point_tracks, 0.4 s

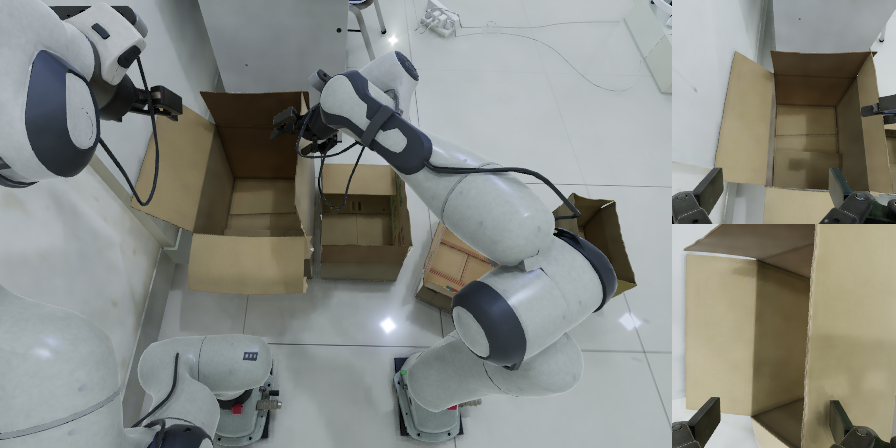R -119 -190 919, -70 29 65, 71 30 63, 88. L -314 -181 636, -2 -2 100, 100 -3 2, 88. Camera 1165, 2 -47 -88
0: (320.3, 122.8, 0.841)
1: (268.6, 135.7, 0.885)
2: (304.0, 154.9, 0.953)
10: (106.5, 92.5, 0.516)
11: (180.8, 115.1, 0.637)
12: (116.0, 116.8, 0.635)

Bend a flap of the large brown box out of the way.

0: (288.8, 124.4, 0.855)
1: (244.8, 140.5, 0.916)
2: (284.1, 156.4, 0.973)
10: (108.8, 92.0, 0.518)
11: (181.1, 115.3, 0.639)
12: (119.2, 116.1, 0.638)
